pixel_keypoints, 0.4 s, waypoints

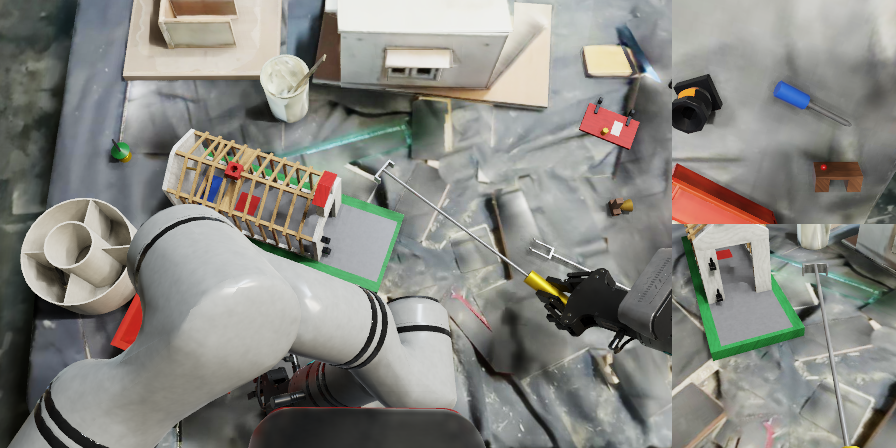R 276 86 783, -50 -15 86, 64 -73 25, 18. L -87 230 742, -47 41 78, 27 91 -32, 46. Camera 853, -1 -32 -95

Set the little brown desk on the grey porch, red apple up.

R801639500711609503719592497 L489752564454821556440739556
